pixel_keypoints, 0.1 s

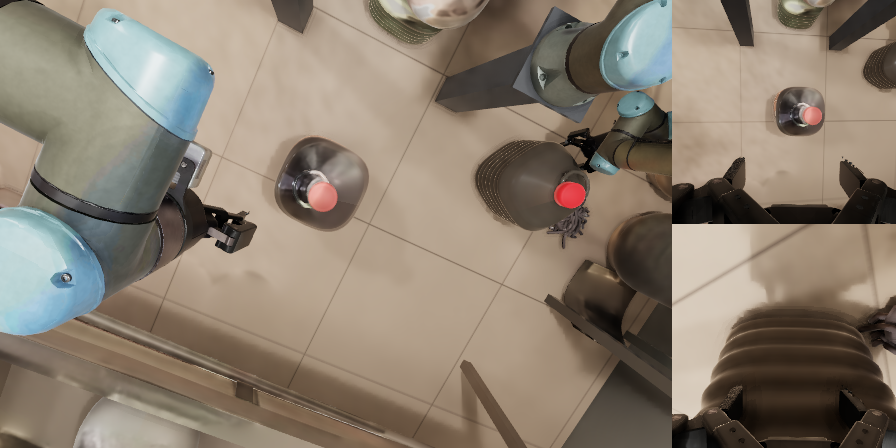R 775 -225 1398, -52 17 84, 60 77 21, 88. L -164 -27 544, 6 -17 98, 90 43 2, 87. Camera 1531, 5 22 -97

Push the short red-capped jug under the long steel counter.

R765385500719381499736423500 L335492500413496500339444500
